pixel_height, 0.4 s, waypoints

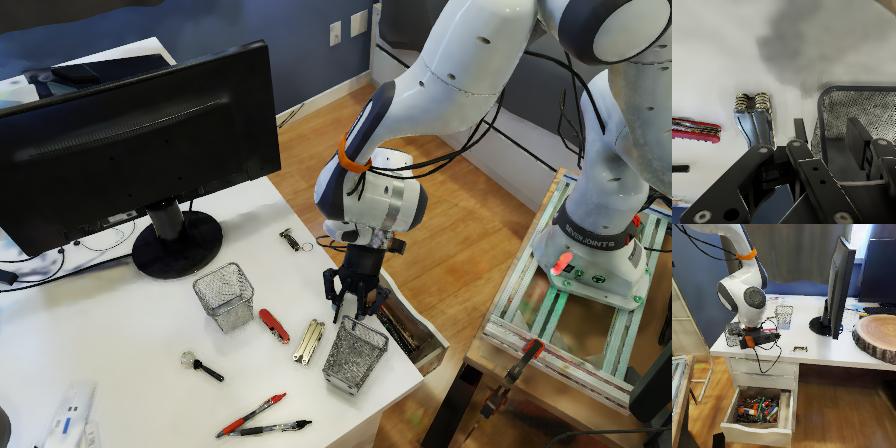R 21 830 431, -24 78 -58, 91 -2 -41, 36. Camera 877, 0 77 63, 100 0 0

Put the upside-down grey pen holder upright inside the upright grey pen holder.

R344327035503500500501
